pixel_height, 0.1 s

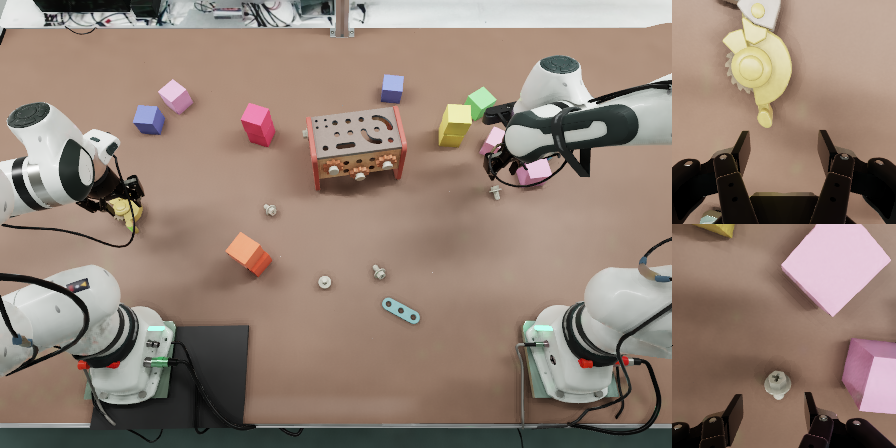R 441 957 497, 4 99 -16, 97 0 26, 57. L -530 925 386, 0 100 -8, 93 3 36, 63. Camera 1040, 0 94 35, 100 0 0

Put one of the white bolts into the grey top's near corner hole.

R502174083500500500499 L121211109496490504499
